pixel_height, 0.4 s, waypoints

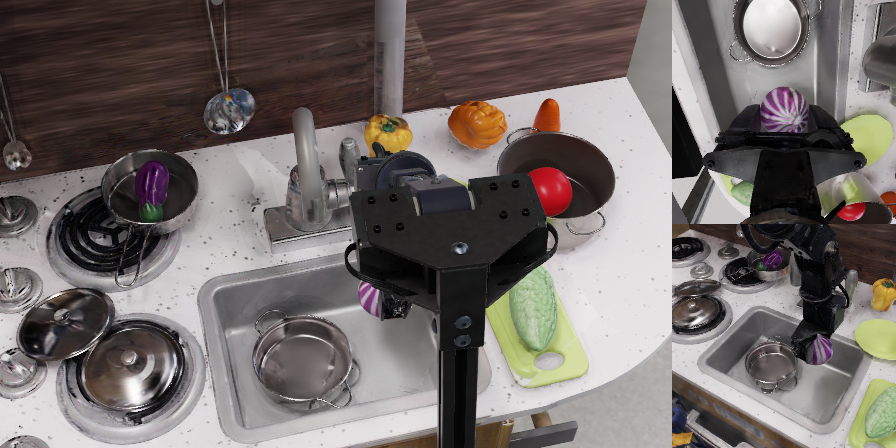R 46 815 583, 0 100 7, -14 -7 99, 46. Camera 937, 0 78 62, 100 0 0

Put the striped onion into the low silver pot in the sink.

R327314099508485501498
